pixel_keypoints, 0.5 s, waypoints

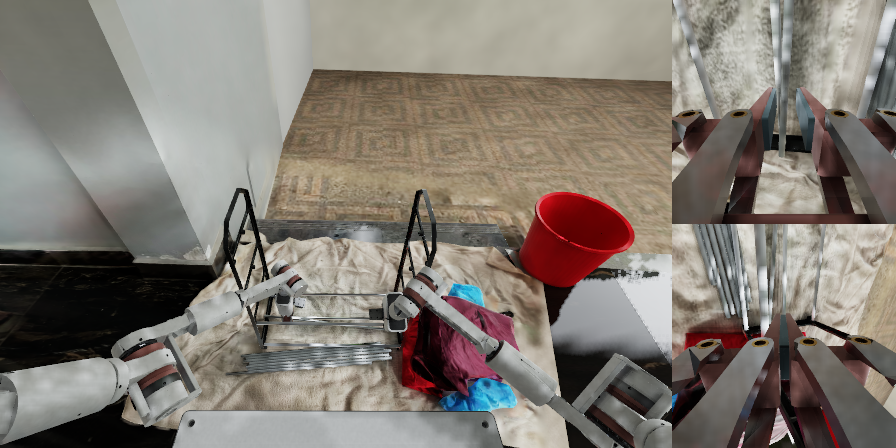R 140 261 901, 2 33 94, -3 -94 33, 0. L -152 301 1055, -4 60 80, -4 80 -60, 18. Base. Camera 1029, 0 -71 -71

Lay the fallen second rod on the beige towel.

R555633500550643500549632500 L450614508453642509454630504 B500500500
